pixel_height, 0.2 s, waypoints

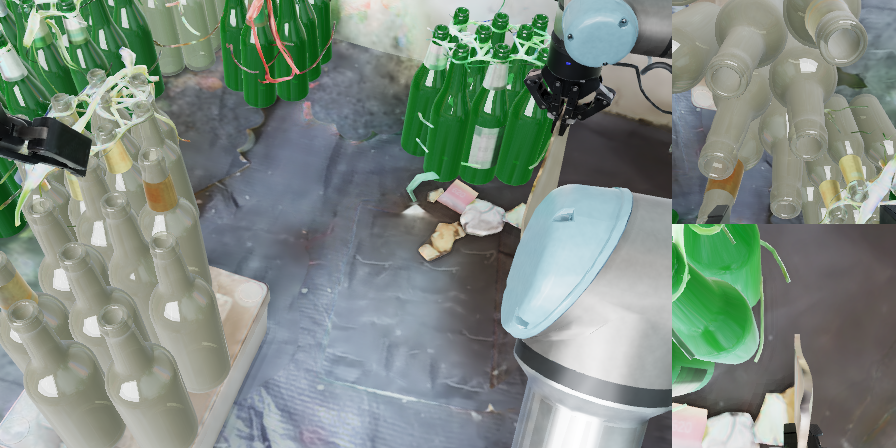R 363 644 743, 13 99 3, 84 -10 -53, 7. L -277 424 427, 9 87 49, -99 2 14, 87. Camera 850, 1 77 64, 100 -2 0

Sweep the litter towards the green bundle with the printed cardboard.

R572104254499507502493 L038161426500500500501
